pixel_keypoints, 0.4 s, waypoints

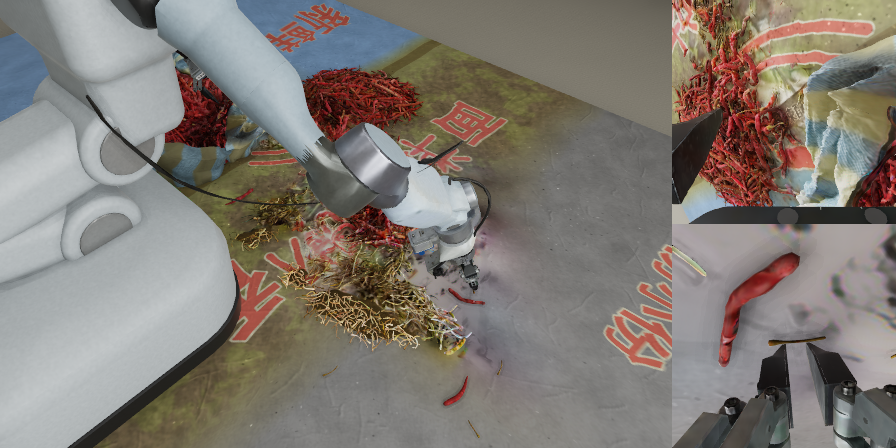R 316 139 1228, 38 60 70, -14 -71 69, 14. L -277 -353 1440, 58 57 58, -81 50 32, 101. Camera 990, 0 -70 -72

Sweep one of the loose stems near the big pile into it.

R618540510630601500629580504 L366254500380324501416284499
